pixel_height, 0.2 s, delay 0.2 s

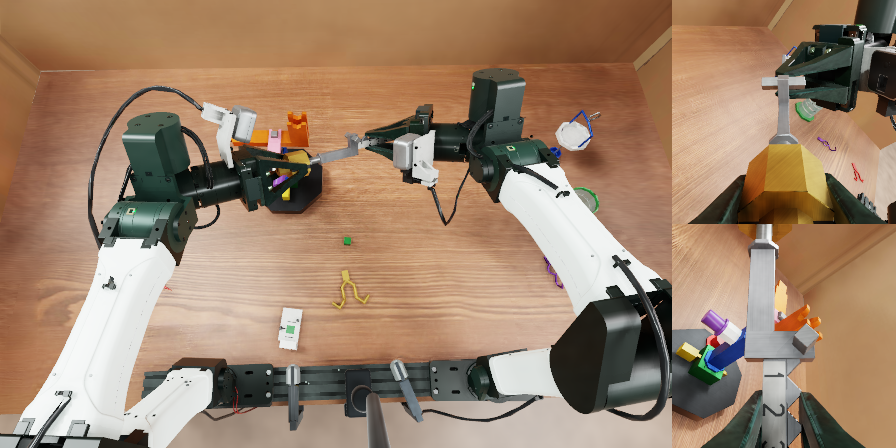R 57 517 317, -95 26 19, -7 -74 66, 18. L -66 492 259, 88 27 38, 46 -61 -65, 36. Camera 785, -1 95 32, 100 1 0

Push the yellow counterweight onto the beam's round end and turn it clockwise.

R373141268500500500487 L297165290500500500488
